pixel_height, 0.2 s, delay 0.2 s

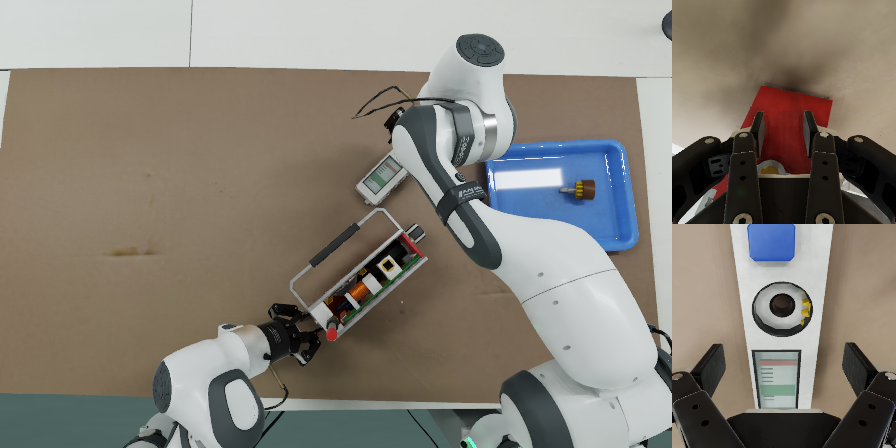R 156 810 251, -12 98 -13, 71 0 -71, 87. L -48 814 -126, 61 78 15, -57 30 76, 37. Camera 867, 0 99 11, 100 0 0

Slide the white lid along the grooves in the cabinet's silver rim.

R402158035501500501501 L316323052500500500500
